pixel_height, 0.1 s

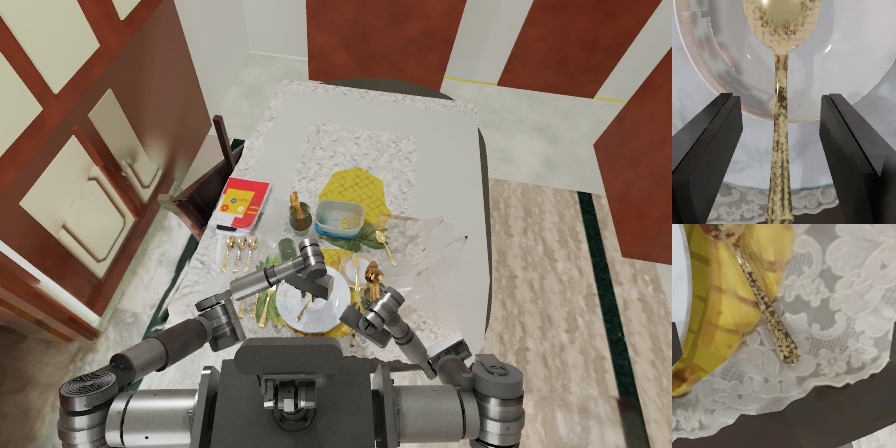R 116 1221 407, -1 97 25, 84 14 -52, 79. L -56 1234 522, -3 100 -7, 91 0 -41, 29. Camera 1316, 2 83 55, 100 -3 0

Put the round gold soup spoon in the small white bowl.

R361330096500500500501 L294294107509490498527
